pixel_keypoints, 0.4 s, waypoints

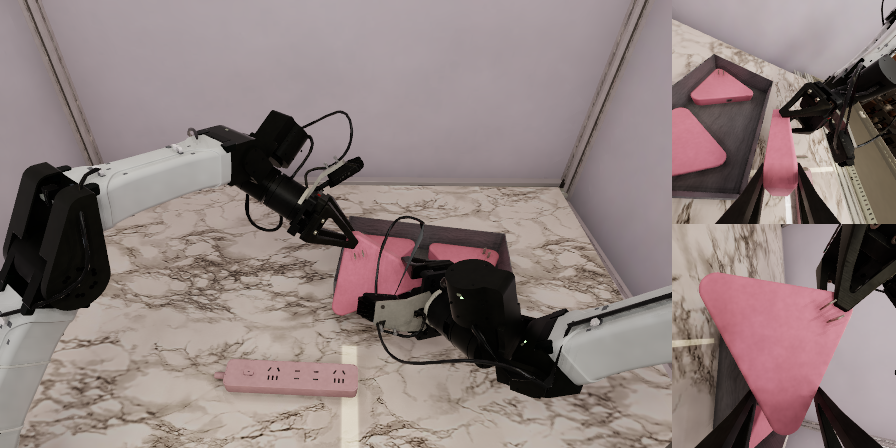R 110 84 686, -40 -33 85, 6 -94 -34, 57. L 22 23 683, 84 54 7, -7 23 -97, 30. Camera 632, 1 -77 -64

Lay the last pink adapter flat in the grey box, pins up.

R618639500569596490571566511 L449458500514533471515512527
